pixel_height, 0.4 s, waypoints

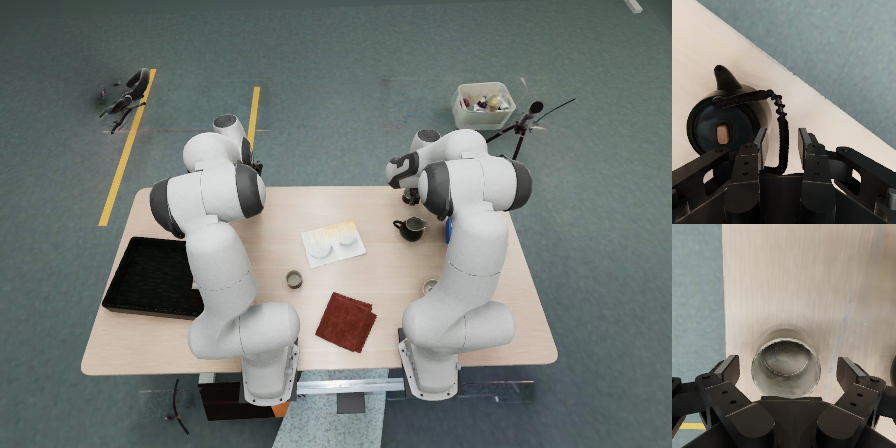R 273 1148 750, 0 100 0, 3 0 -100, 85. L -342 1087 762, 0 100 0, 81 0 59, 28. Camera 1186, -1 88 47, 100 2 0

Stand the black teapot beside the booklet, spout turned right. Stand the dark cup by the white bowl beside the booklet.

R410195030501501500460 L251185092500499500472
